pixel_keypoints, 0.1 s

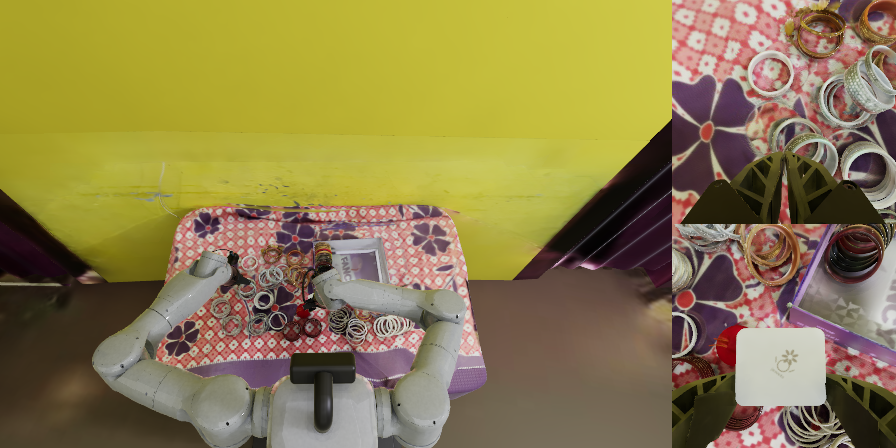R -50 274 1244, -15 33 93, 88 -38 28, 65. L -356 203 1303, 8 26 96, 95 27 -15, 0. Camera 1279, 3 -56 -83

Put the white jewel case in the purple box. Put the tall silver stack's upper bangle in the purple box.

R491607496481618501492610492 L392584497409588499398583500
